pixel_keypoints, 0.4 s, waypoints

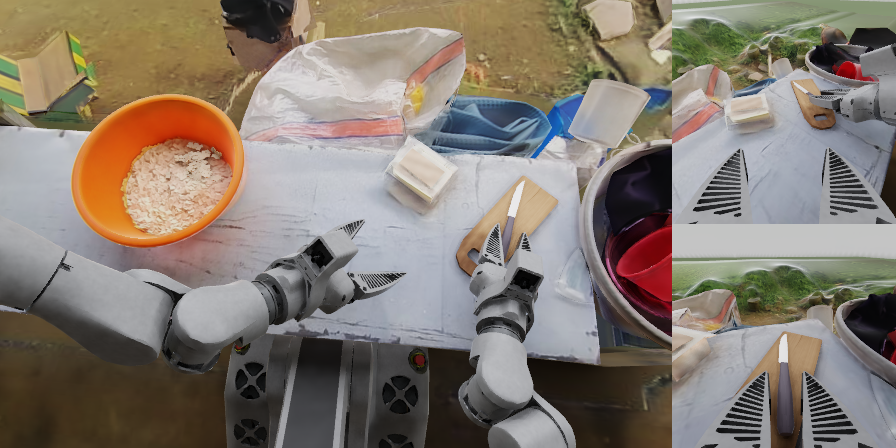R 331 23 765, 37 -58 73, 92 35 -18, 41. L 72 45 677, 65 -21 73, 58 75 -31, 103. Camera 767, -4 -35 -94

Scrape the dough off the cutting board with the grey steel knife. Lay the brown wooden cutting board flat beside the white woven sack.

R675575443660499450696519448 L496570500566584499520497501
